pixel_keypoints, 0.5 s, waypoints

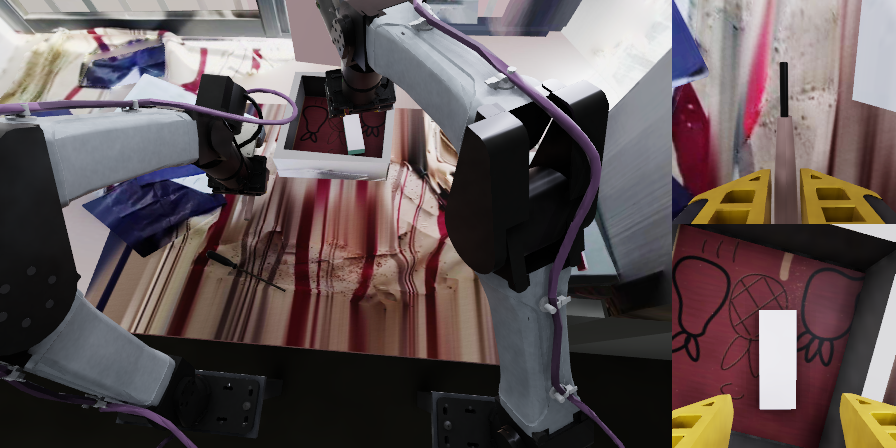R 39 -212 601, 1 1 100, 99 -14 -1, 52. L -158 -74 632, 8 14 99, 99 6 -9, 10. Camera 571, -4 -41 -91

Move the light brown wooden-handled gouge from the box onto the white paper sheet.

R517285535500335529535328525 L397429539424462531415460529
